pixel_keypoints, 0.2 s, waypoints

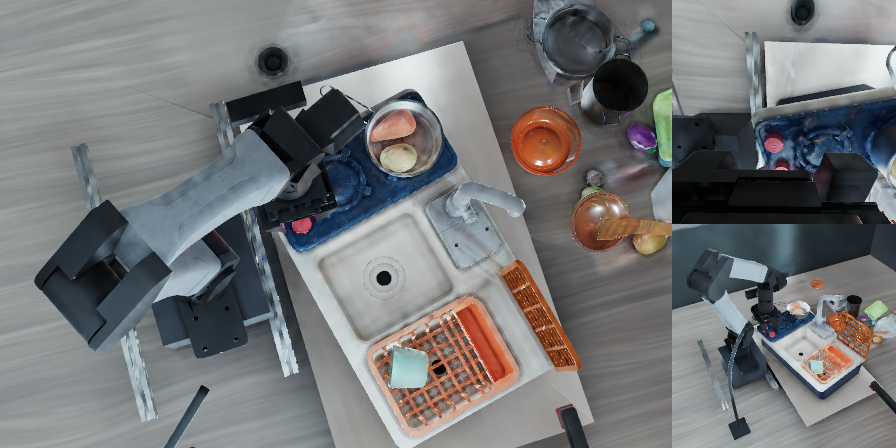R -44 -2 1416, -2 14 99, 95 -29 6, 40. Camera 1525, 0 -14 -99

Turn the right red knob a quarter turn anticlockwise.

R463473498446508499488487498
